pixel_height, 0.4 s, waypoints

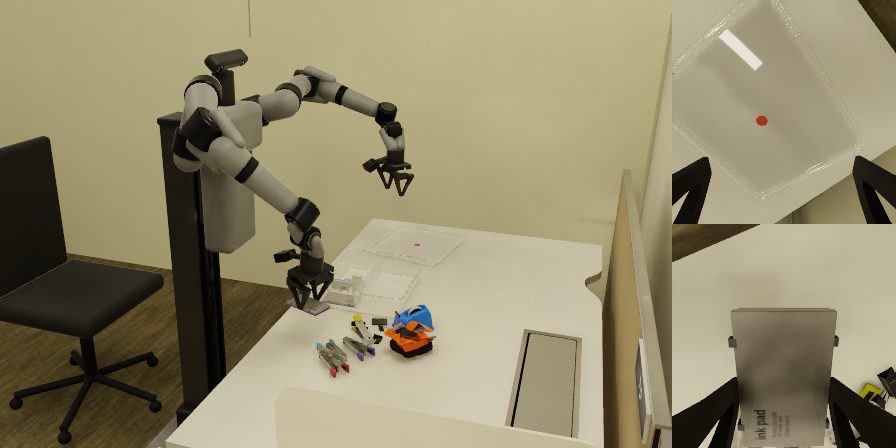R -67 751 1506, -8 99 9, 65 -1 76, 55. L 191 654 2123, 0 100 0, -42 0 91, 89. Camera 850, 0 34 94, 100 0 0

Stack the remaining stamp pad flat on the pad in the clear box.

R321278130499485497489 L395189196
